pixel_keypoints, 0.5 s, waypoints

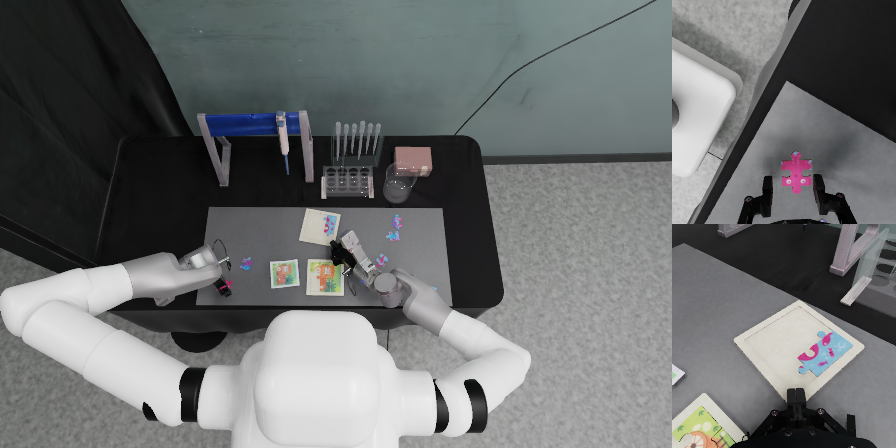R -7 63 1237, -57 -45 68, 77 -59 25, 0. L -326 176 1174, -1 38 92, -52 -79 32, 40. Camera 1186, 1 -38 -93

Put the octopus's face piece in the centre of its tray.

R522561500 L377576514385581512392602514
